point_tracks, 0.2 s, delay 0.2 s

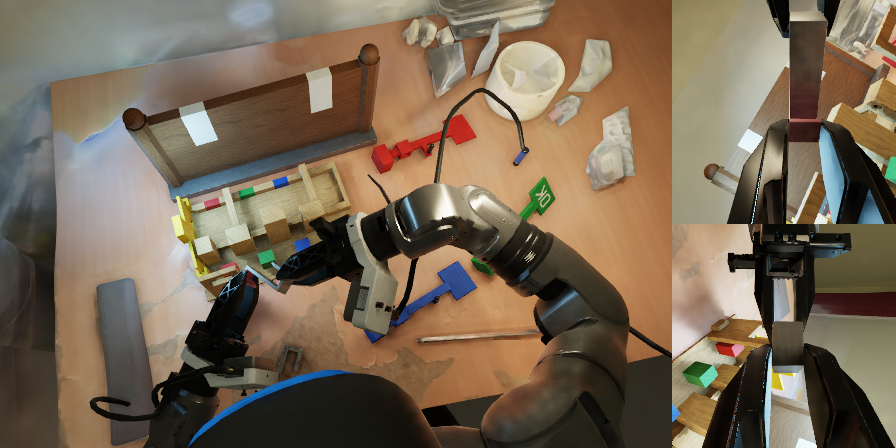R -50 57 551, -84 40 37, -50 -33 -80, 16. L -103 67 580, 42 -90 12, 49 34 81, 16. Camera 687, 0 -34 -94
0: (386.8, 233.2, 0.507)
1: (300.0, 280.2, 0.566)
2: (281.1, 272.2, 0.537)
10: (199.5, 380.0, 0.565)
11: (256.1, 286.0, 0.594)
12: (236.5, 278.4, 0.566)

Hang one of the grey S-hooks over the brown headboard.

0: (386.6, 234.2, 0.507)
1: (296.0, 280.1, 0.559)
2: (285.5, 275.9, 0.543)
10: (201.1, 380.3, 0.566)
11: (253.7, 285.0, 0.588)
12: (242.7, 280.8, 0.572)
